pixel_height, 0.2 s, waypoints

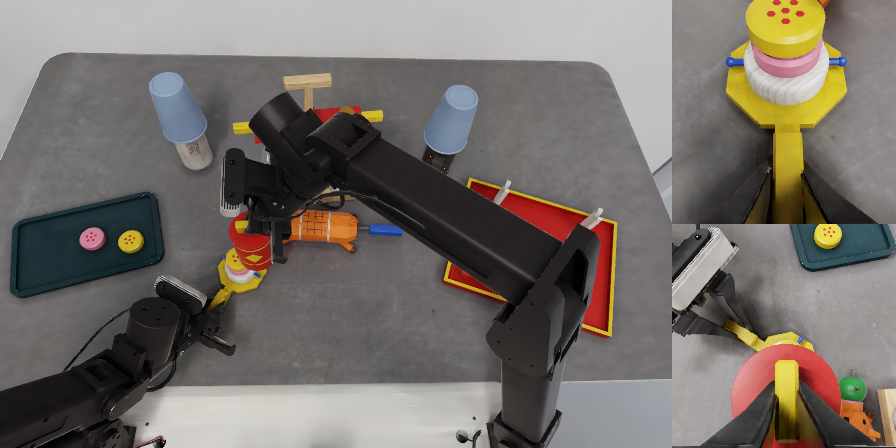R -109 558 286, -57 82 -4, -9 -1 100, 12. L -188 733 216, 34 67 66, 89 0 -46, 16. Camera 747, 3 89 46, 100 -3 0

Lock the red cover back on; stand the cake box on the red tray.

R230227179500504499488 L216305013500500500484
